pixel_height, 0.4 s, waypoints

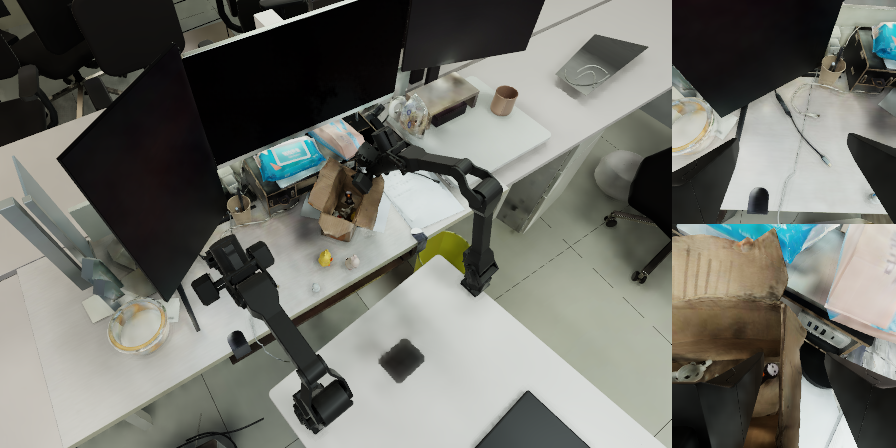R 71 1087 977, -61 69 39, 45 -11 89, 48. L -263 930 527, -45 66 60, 80 -2 61, 85. Camera 1230, 0 82 57, 100 0 0

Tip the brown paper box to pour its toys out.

R356172136501500499499 L227267300
